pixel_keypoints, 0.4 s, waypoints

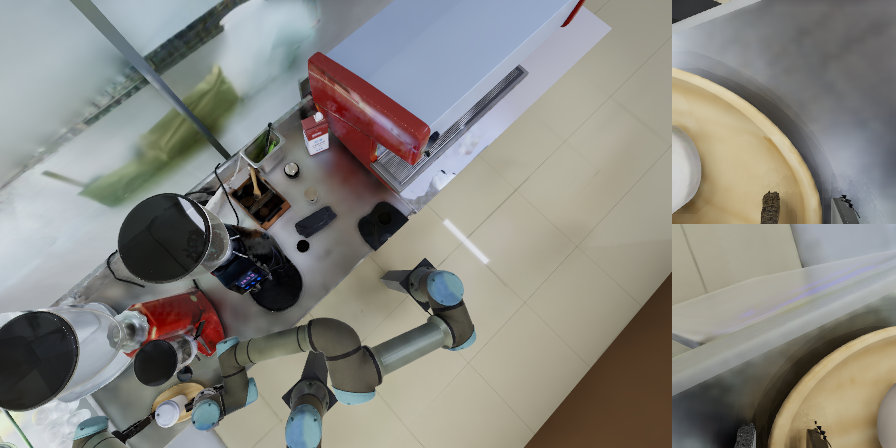R -520 672 1049, -44 33 84, -81 25 -52, 28. L -718 750 1032, 35 -4 94, -79 53 32, 28. Camera 1177, 0 -18 -98

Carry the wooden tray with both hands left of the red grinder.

R371765472378748478361761471 L274834469306798475315791471
